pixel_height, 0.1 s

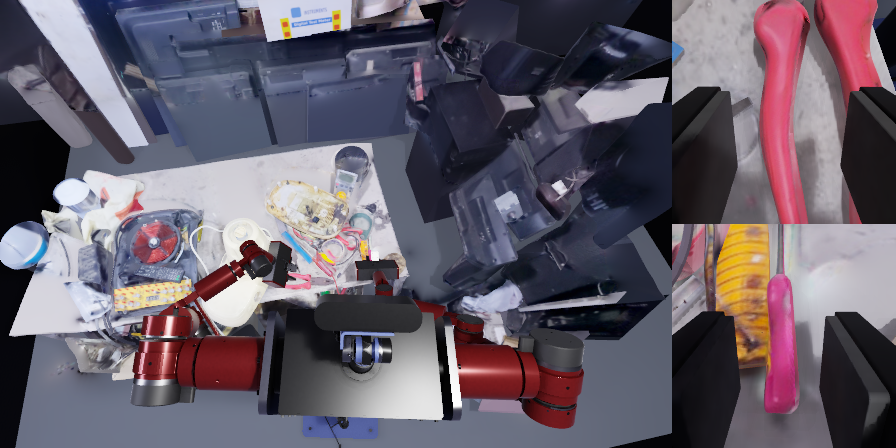R 152 1334 527, -3 74 67, 100 0 4, 27. L -155 1320 468, 41 91 3, -13 9 -99, 34. Camera 1392, 1 89 46, 100 -1 0

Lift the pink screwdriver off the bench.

R372261046500499500498 L293273072500500500499
